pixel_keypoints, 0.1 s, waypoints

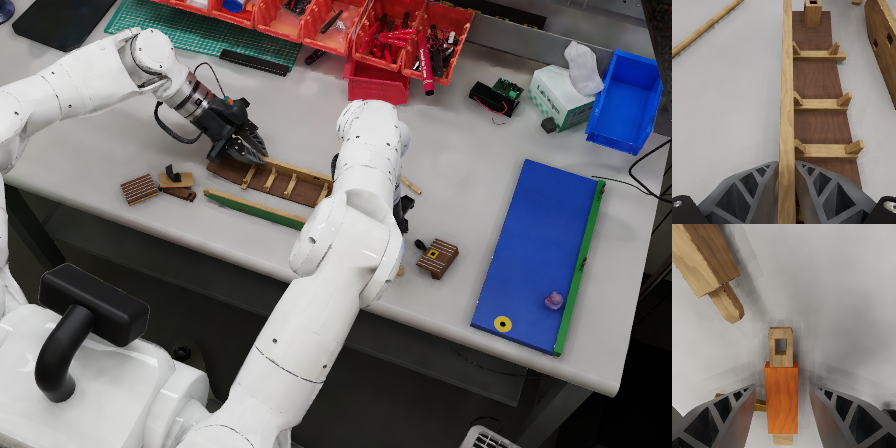R 94 62 1313, 10 68 72, 72 -55 42, 32. L -146 -127 1408, 67 57 48, -34 81 -48, 9. Camera 1181, 0 -51 -86

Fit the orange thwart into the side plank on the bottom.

R548485502542563502560542501 L381345500424409502428397499
